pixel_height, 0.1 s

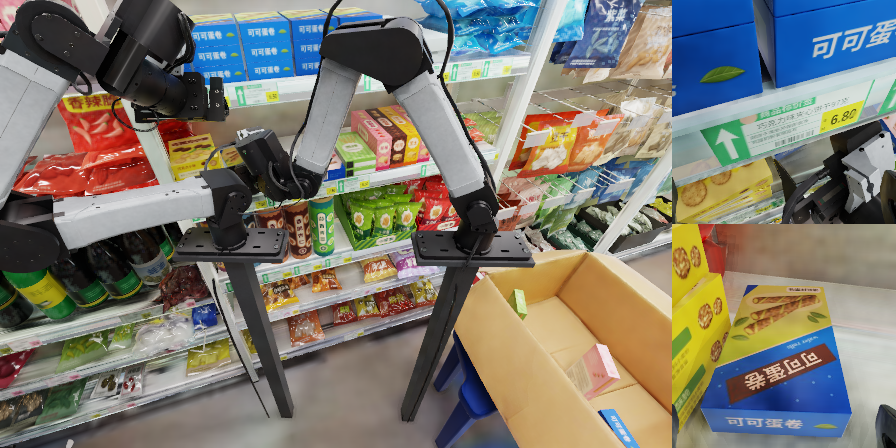R -207 372 639, -50 27 82, 85 -1 52, 97. L -252 196 547, 1 54 84, 100 -1 -1, 98. Camera 419, -1 65 76, 100 2 0

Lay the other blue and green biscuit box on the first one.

R261166067509493487501 L196109223500500500501
